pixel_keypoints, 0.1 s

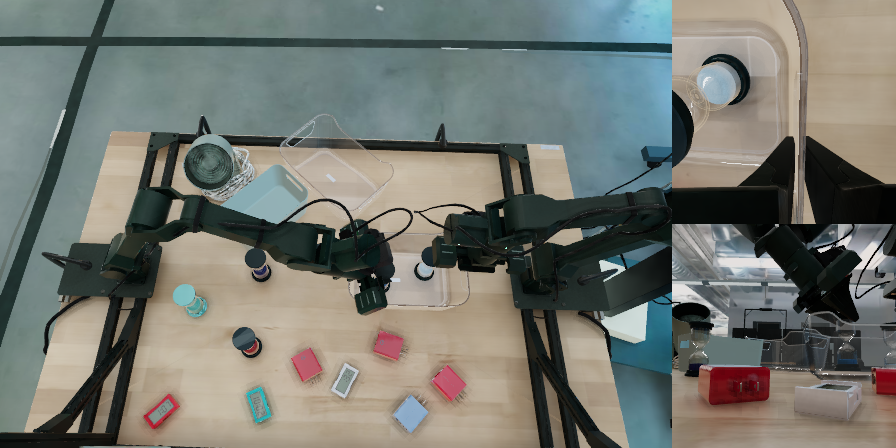R 277 95 970, -15 43 89, 99 10 12, 4. L 100 97 950, 68 18 71, -20 -89 41, 46. Camera 1014, 1 -42 -91

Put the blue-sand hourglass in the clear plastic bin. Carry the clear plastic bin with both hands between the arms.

R653534500623565500632566500 L509561508545564498548577518
